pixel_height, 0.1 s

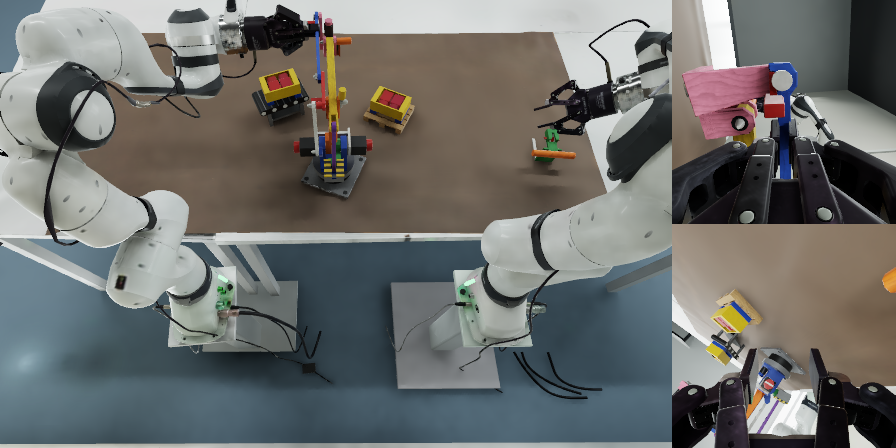R 531 813 687, -72 66 22, 25 54 -81, 43. L -62 641 814, 100 -2 3, -2 -100 -6, 10. Camera 982, -2 91 42, 100 2 0

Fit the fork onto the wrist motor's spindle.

R555123158482509504501 L315031342500500500490
